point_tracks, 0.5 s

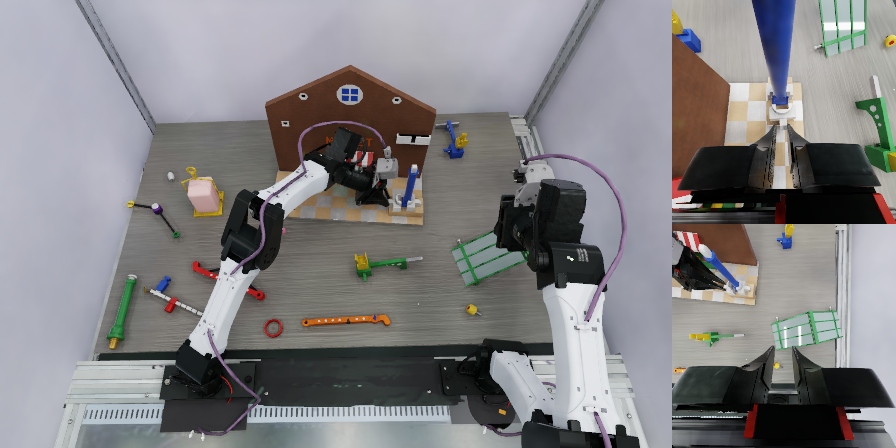R 338 8 831, 1 -33 94, 100 -3 -2, 26. L 131 -62 1084, 88 31 36, -9 85 -51, 14. Camera 966, -2 -50 -87
0: (531.1, 251.8, 0.718)
1: (493.6, 228.3, 0.832)
2: (516.9, 227.7, 0.831)
10: (346.2, 184.5, 1.040)
11: (386.2, 205.7, 1.075)
12: (386.6, 195.0, 1.092)

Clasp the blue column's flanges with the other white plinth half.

0: (531.2, 251.9, 0.718)
1: (493.6, 228.4, 0.832)
2: (516.8, 227.7, 0.831)
10: (346.9, 183.1, 1.040)
11: (387.3, 204.0, 1.073)
12: (387.7, 193.2, 1.090)
